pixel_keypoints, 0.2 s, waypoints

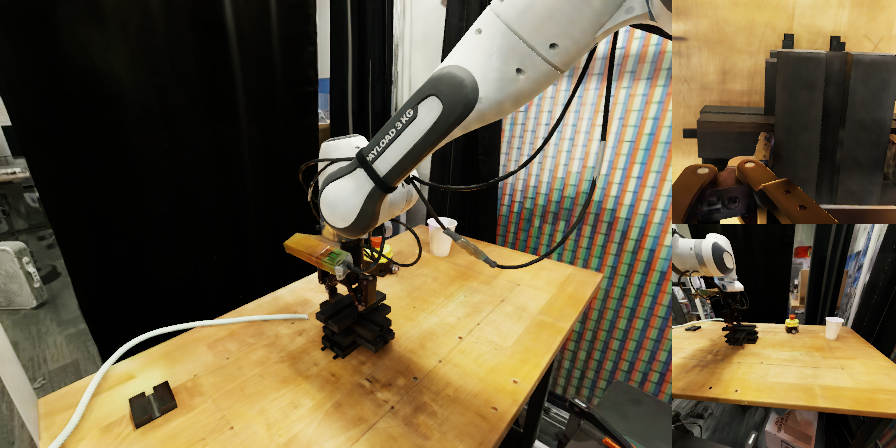R 20 175 678, 3 94 35, -70 -23 67, 63. Camera 477, -4 -94 -35

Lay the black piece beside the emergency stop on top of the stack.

R510547491520633511504620472
